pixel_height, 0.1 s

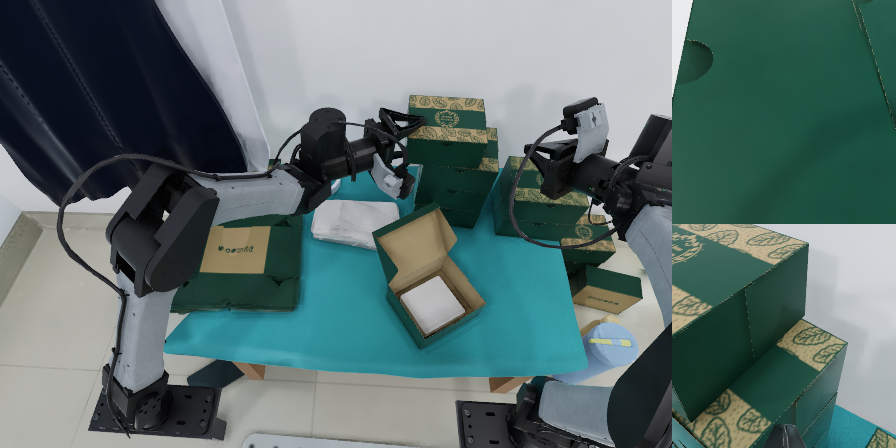R 307 489 457, -46 35 82, 87 1 48, 0. L 122 518 519, 92 6 39, -5 100 -3, 82. Camera 738, -3 84 55, 100 4 0

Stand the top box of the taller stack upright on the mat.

R532151250 L414140220500500500495
